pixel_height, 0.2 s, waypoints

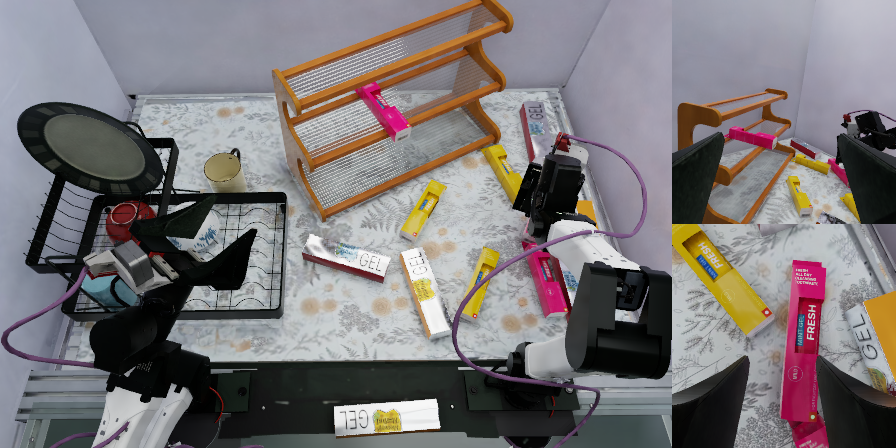R 411 854 553, 34 57 75, 92 -2 -40, 54. L -166 579 351, 50 -58 64, 72 -13 -68, 91. Camera 941, -2 86 50, 100 2 0

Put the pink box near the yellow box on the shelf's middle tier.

R545201082502507500501 L226218362
